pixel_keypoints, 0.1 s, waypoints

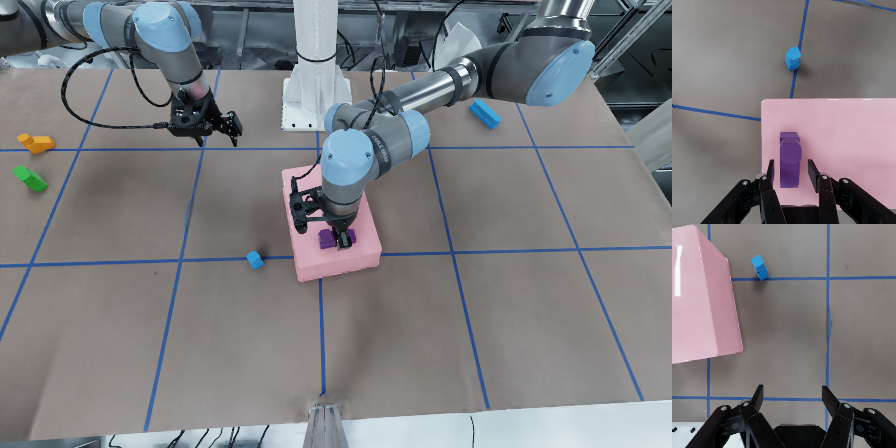R -318 -216 764, -4 42 91, -100 2 -6, 87. L 2 23 694, -4 42 91, -22 -89 40, 54. Camera 789, 5 -42 -91

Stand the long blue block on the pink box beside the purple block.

R367330499406381500362382499 L504473456498486466505532460
